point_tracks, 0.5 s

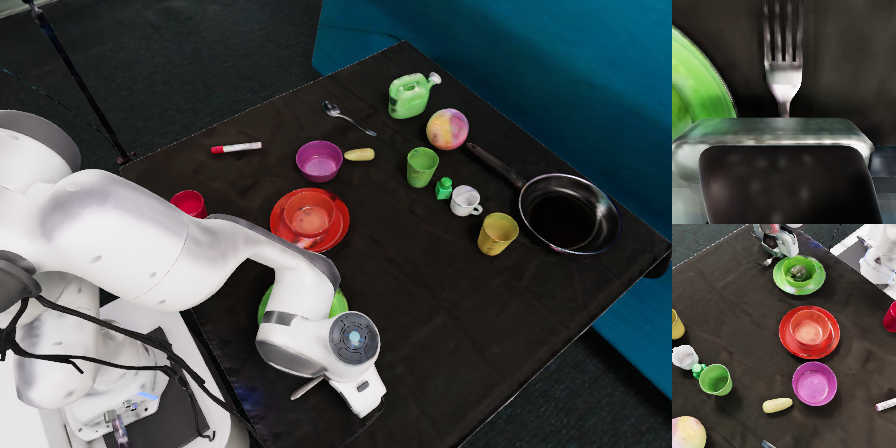R -3 278 815, -9 45 89, 57 75 -33, 16. Camera 860, 0 -54 -84
0: (340.3, 356.5, 0.708)
1: (329.2, 359.2, 0.821)
2: (339.6, 375.1, 0.809)

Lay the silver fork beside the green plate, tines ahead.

0: (343.7, 357.8, 0.712)
1: (335.6, 363.5, 0.822)
2: (341.4, 372.5, 0.816)
